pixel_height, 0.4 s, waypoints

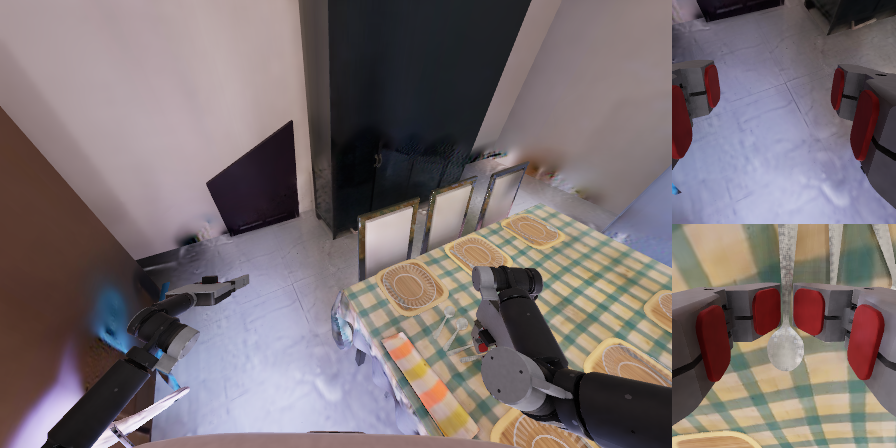R 505 848 294, 15 99 -3, -16 5 99, 8. L -415 760 539, -1 68 74, 100 0 2, 106. Base. Camera 892, 0 65 76, 100 0 0

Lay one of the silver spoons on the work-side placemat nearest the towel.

R484356046500498500499 L231280133 B500500500
